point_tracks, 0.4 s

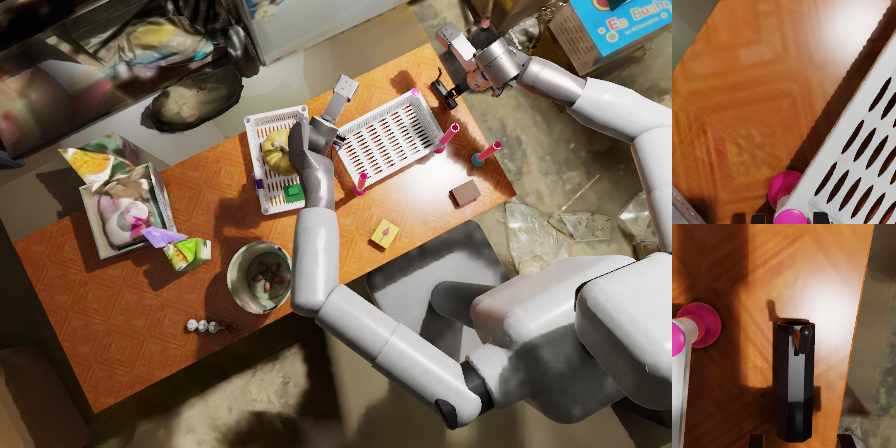R 314 -348 1209, -10 -5 99, 82 -58 5, 43. L -9 -236 1207, 16 -22 96, 89 46 -4, 28. Camera 1258, 0 -9 -100
0: (473.6, 79.5, 1.090)
1: (445.9, 98.3, 1.208)
2: (465.2, 84.8, 1.211)
10: (324.3, 135.9, 1.091)
11: (340.7, 138.3, 1.206)
12: (324.5, 129.9, 1.208)

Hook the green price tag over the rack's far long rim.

0: (473.7, 79.4, 1.090)
1: (445.8, 98.4, 1.208)
2: (465.4, 84.7, 1.211)
10: (324.2, 137.7, 1.062)
11: (337.7, 143.8, 1.180)
12: (322.7, 132.9, 1.179)
